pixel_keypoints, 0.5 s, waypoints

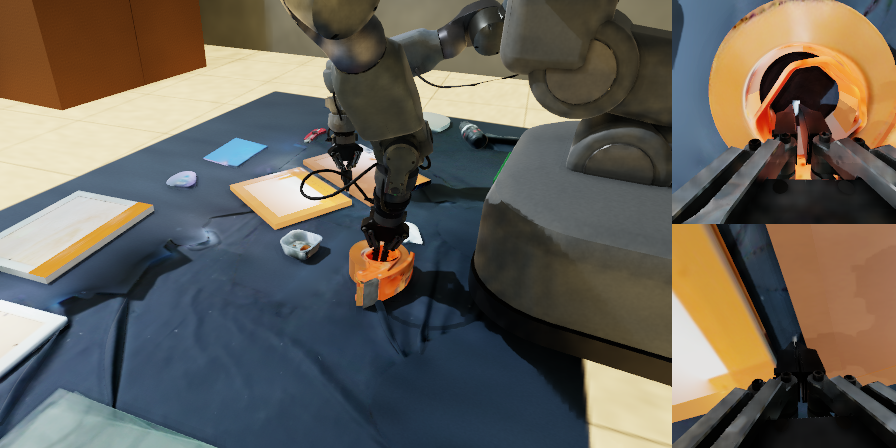R 30 -97 1351, 6 93 37, 95 -16 26, 2. L 86 87 1020, -9 77 63, 99 15 -4, 5. Camera 610, 0 -87 -50

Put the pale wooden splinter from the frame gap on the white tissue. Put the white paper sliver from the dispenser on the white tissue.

R507369492506435493512434492 L557457459551531463541529462
